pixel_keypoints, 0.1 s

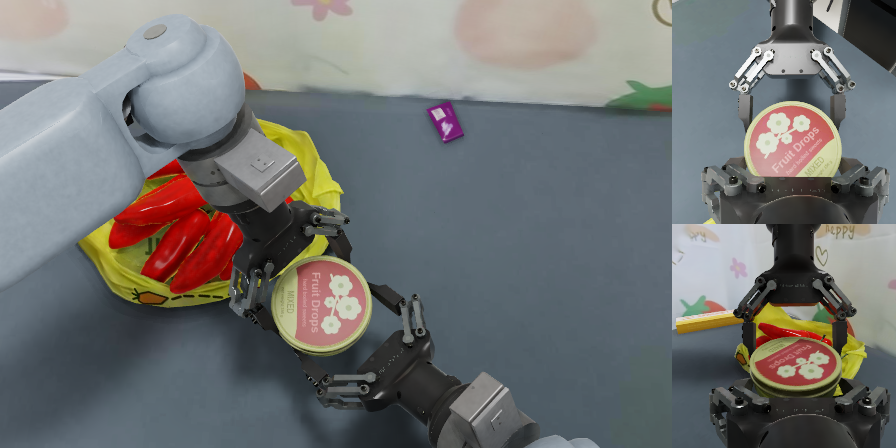R -10 93 846, -65 -44 62, 70 -65 28, 95. L -21 81 849, 33 65 68, -71 65 -28, 97. Camera 934, 0 -40 -92

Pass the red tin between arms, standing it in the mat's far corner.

R573731500457684503523588497 L434505500436679499521558501
